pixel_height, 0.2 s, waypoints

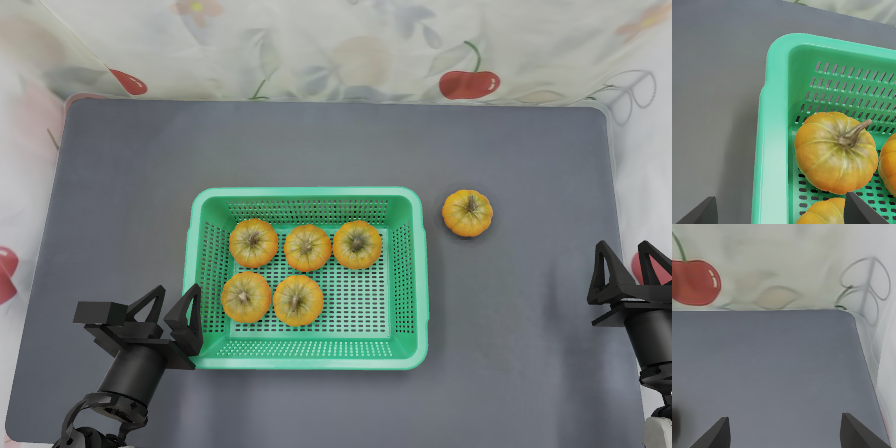R 354 512 79, 1 33 94, 100 3 -2, 50. L -234 537 27, 13 51 85, 97 -22 -2, 55. Camera 672, -3 97 22, 100 3 0

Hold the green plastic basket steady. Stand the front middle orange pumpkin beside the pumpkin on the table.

R624251160500500500500 L183293109495502497501
